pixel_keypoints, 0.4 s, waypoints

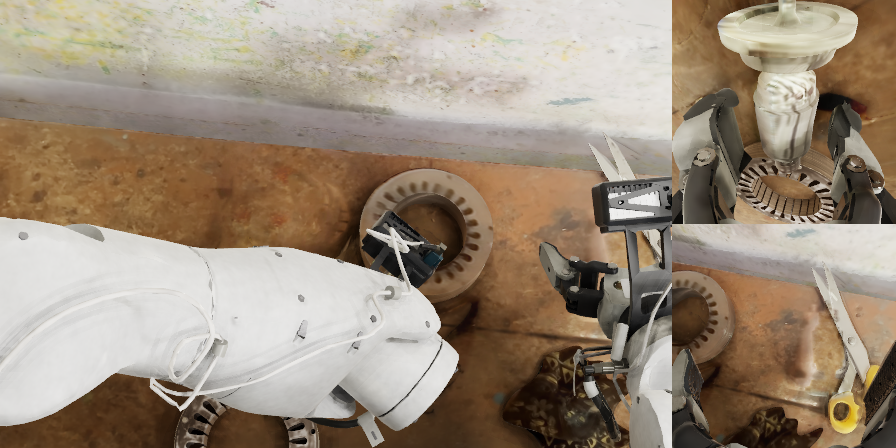R 246 13 884, -7 -57 82, 100 -10 1, 120. L -5 117 980, -14 9 99, 77 64 5, 58. Camera 1003, 0 -30 -95

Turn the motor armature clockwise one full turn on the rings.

L526696502528715504465637496
